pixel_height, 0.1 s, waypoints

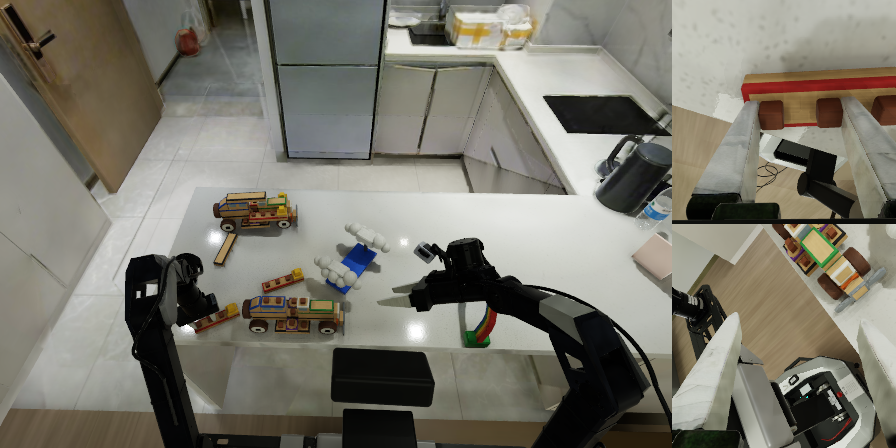R 127 714 384, -85 50 17, 47 56 68, 70. L -366 929 419, 0 100 0, 90 0 44, 45. Camera 957, 0 77 64, 100 -1 0

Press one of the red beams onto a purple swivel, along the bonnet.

R390296244501500500501 L203320036500500500455
